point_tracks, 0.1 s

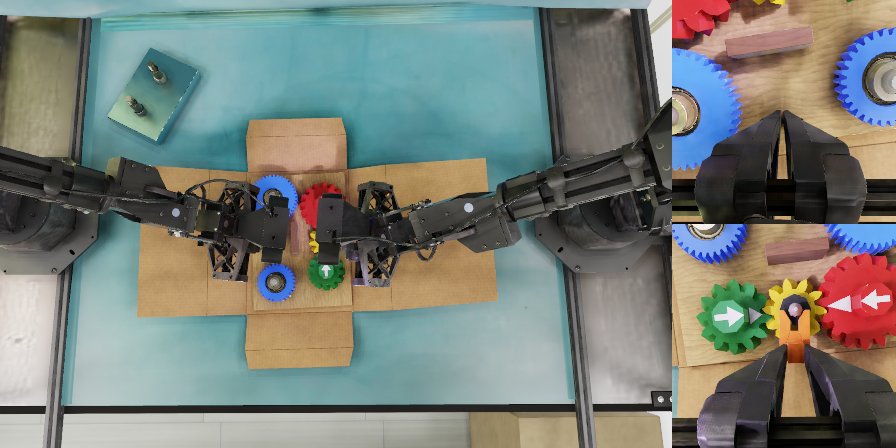R 21 26 769, -45 12 88, 6 -98 17, 11. L -127 27 809, 36 19 91, -10 98 -17, 0. Camera 823, 0 -18 -98
0: (390.0, 231.8, 0.663)
1: (348.3, 249.4, 0.766)
2: (349.3, 230.4, 0.771)
10: (220.0, 226.4, 0.700)
11: (260.3, 245.5, 0.808)
12: (261.8, 233.8, 0.811)

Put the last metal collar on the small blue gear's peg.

0: (388.2, 231.4, 0.666)
1: (347.2, 246.0, 0.770)
2: (347.7, 233.7, 0.773)
10: (218.8, 227.4, 0.705)
11: (257.9, 246.0, 0.814)
12: (259.3, 234.4, 0.817)
